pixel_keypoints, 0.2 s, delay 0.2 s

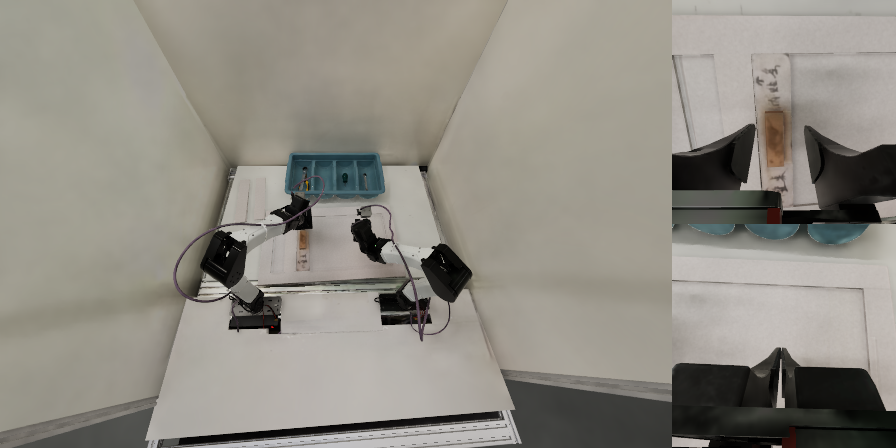R 104 23 1001, -8 -50 86, 100 -7 5, 3. L -156 2 1009, 2 -11 99, 100 -7 -3, 60. Camera 968, 1 -51 -86

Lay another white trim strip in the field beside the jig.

R527530500521508500524507500 L445496510462486506442488507
